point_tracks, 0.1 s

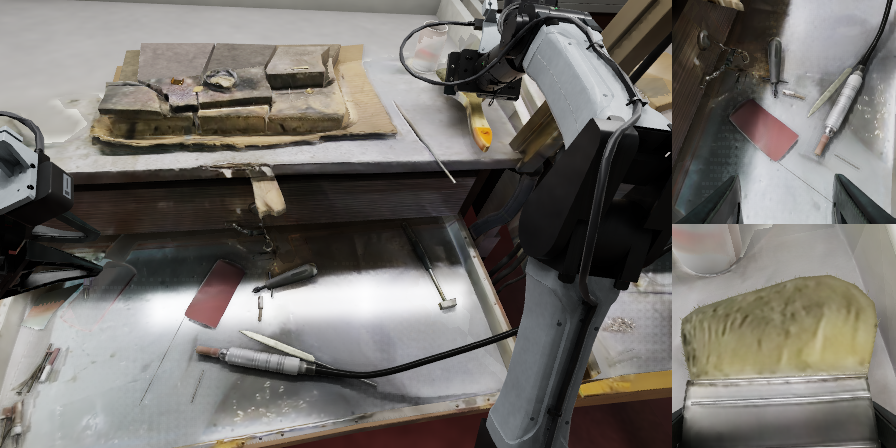R 246 -254 671, -3 -13 99, 100 8 4, 79. L -269 28 389, 57 23 79, 39 77 -51, 45. Camera 622, 10 -58 -81
0: (499.8, 66.7, 0.552)
1: (442.7, 83.8, 0.669)
2: (495.4, 89.0, 0.673)
10: (-79.6, 224.1, 0.295)
11: (86.3, 275.7, 0.373)
12: (84.2, 226.9, 0.406)

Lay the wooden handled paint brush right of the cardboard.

0: (491.9, 77.5, 0.573)
1: (446.0, 96.4, 0.690)
2: (475.3, 99.5, 0.694)
10: (-79.5, 223.9, 0.295)
11: (86.3, 275.9, 0.373)
12: (84.2, 226.5, 0.406)
